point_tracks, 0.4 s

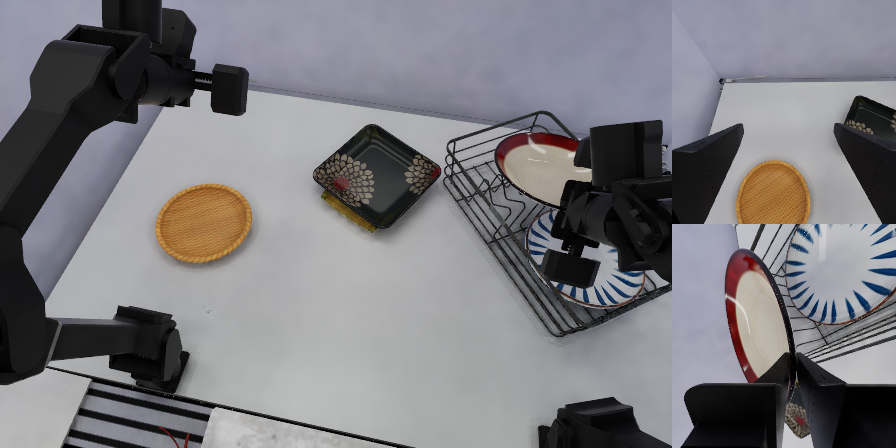R 329 -22 617, 16 -12 98, -22 96 15, 4. L -201 -208 644, 15 -27 95, 98 18 -10, 86. Camera 709, 1 -55 -84
0: (602.5, 217.3, 0.500)
1: (567.9, 200.8, 0.616)
2: (562.9, 217.0, 0.619)
10: (158.6, 81.6, 0.530)
11: (235.6, 90.3, 0.639)
12: (168.5, 79.7, 0.649)

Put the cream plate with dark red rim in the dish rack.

0: (641.1, 263.5, 0.485)
1: (616.1, 243.5, 0.596)
2: (608.5, 256.2, 0.600)
10: (158.6, 81.7, 0.530)
11: (235.6, 90.2, 0.639)
12: (168.5, 79.7, 0.649)
